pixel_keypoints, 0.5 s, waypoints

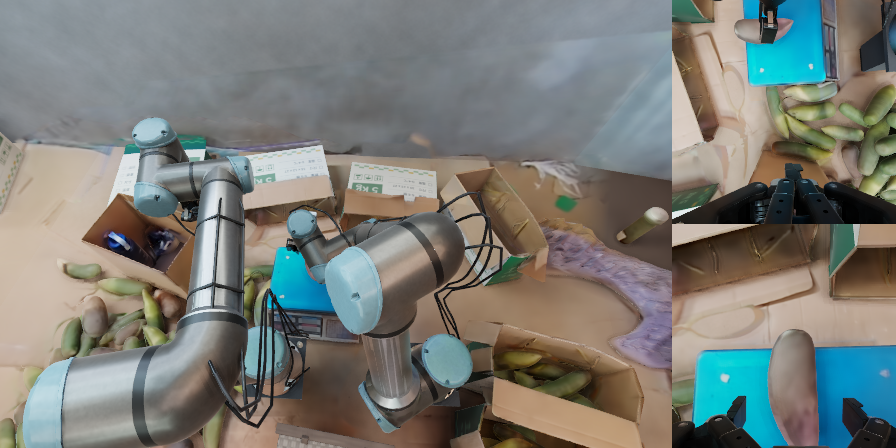R -81 97 1194, 3 32 95, 99 10 -6, 87. L -360 -22 970, 1 52 86, -15 85 -51, 1. Camera 1272, -1 -51 -86

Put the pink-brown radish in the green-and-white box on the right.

R475540556465552549492554552 L353449500368491502369485498
